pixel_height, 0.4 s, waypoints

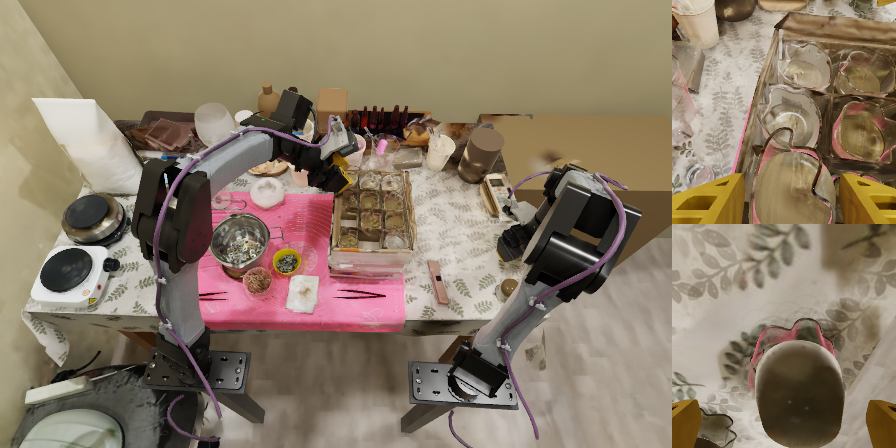R 433 794 440, -3 100 -4, 96 4 28, 78. L 22 662 570, 79 61 7, 12 -5 -99, 44. Camera 840, 0 84 55, 100 0 0

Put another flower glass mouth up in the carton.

R521254030503500498499 L347176162504500499456
